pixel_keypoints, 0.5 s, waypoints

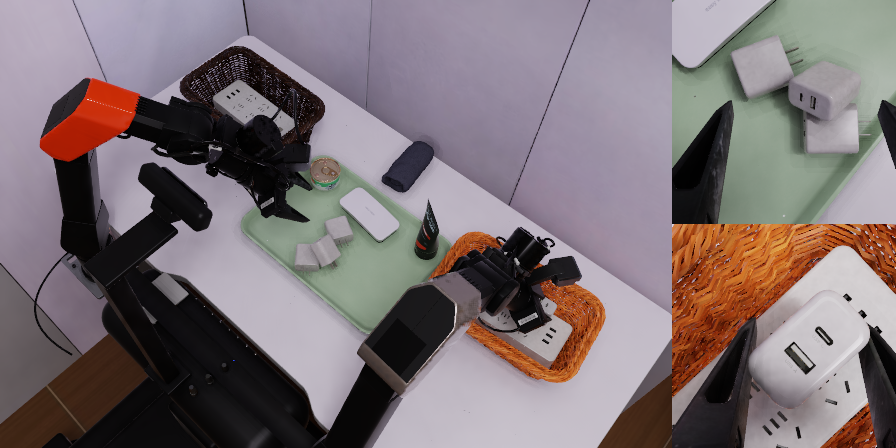R 364 147 1129, 68 32 66, 16 81 -56, 47. L -57 -39 1169, 71 41 57, -4 84 -55, 70. Camera 1115, 0 -55 -84

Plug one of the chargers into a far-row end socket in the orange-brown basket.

R668596502700614490705630513 L418424500468501499471437501
